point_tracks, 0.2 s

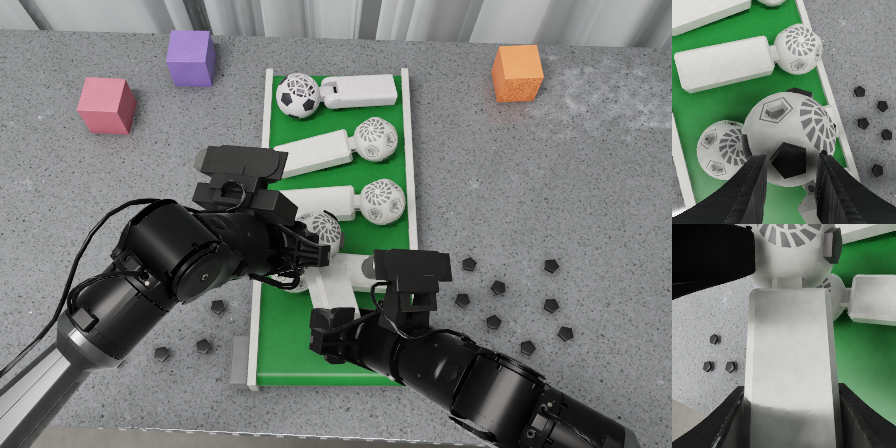R 3 101 688, -55 -13 83, 83 7 56, 44. L -44 19 695, 44 -2 90, 89 11 -43, 29. Camera 850, -1 -42 -91
0: (411.7, 353.0, 0.588)
1: (313.4, 319.8, 0.670)
2: (363.2, 318.9, 0.706)
10: (229.8, 247.6, 0.587)
11: (315.6, 244.6, 0.684)
12: (275.5, 238.8, 0.705)

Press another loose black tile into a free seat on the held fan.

0: (411.7, 352.9, 0.589)
1: (331.6, 319.7, 0.683)
2: (347.2, 319.5, 0.695)
10: (229.9, 247.5, 0.587)
11: (315.1, 244.4, 0.684)
12: (276.2, 238.7, 0.705)
